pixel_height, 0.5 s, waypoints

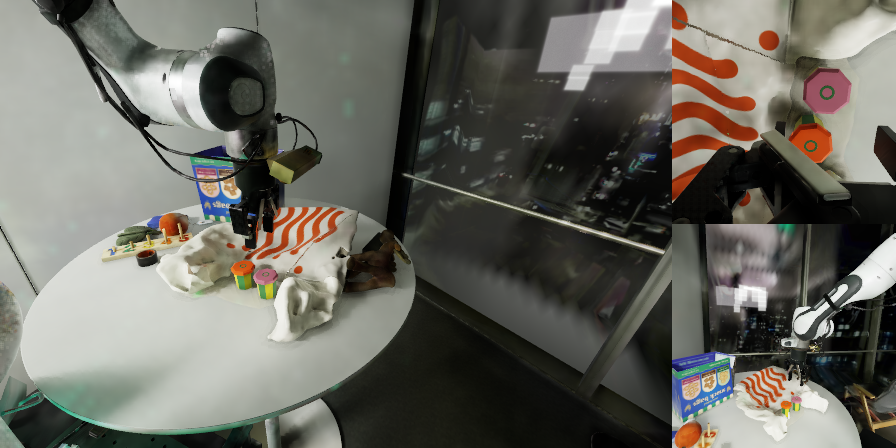R -148 280 504, -2 100 4, -27 3 -96, 67. Camera 426, 2 44 90, 100 -3 0

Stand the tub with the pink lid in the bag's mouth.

R262238150496502497501
